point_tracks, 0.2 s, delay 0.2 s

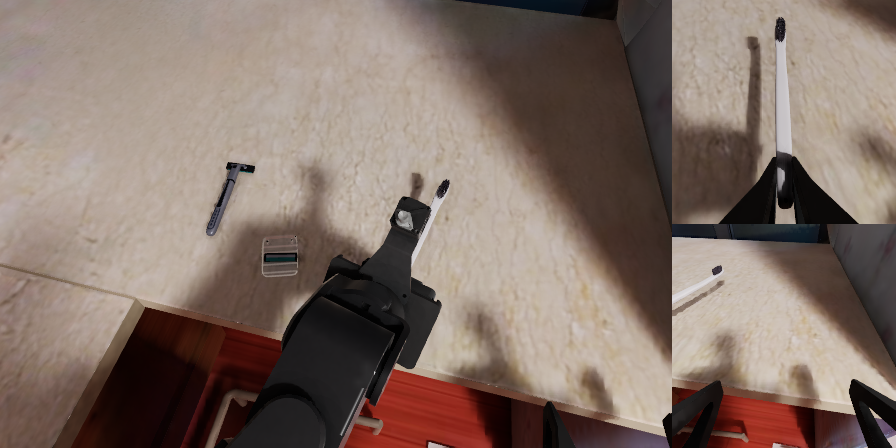R 240 173 368, 11 -59 80, 99 7 -8, 99. L 64 64 451, 36 -15 92, 88 39 -28, 11. Camera 456, -1 -56 -83
0: (689.4, 604.6, 0.272)
1: (541.3, 416.6, 0.373)
2: (684.8, 431.2, 0.363)
10: (361.5, 325.7, 0.341)
11: (409.2, 290.1, 0.447)
12: (382.7, 277.5, 0.456)

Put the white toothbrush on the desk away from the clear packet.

10: (433.6, 314.2, 0.354)
11: (480.1, 295.6, 0.451)
12: (464.8, 283.3, 0.459)
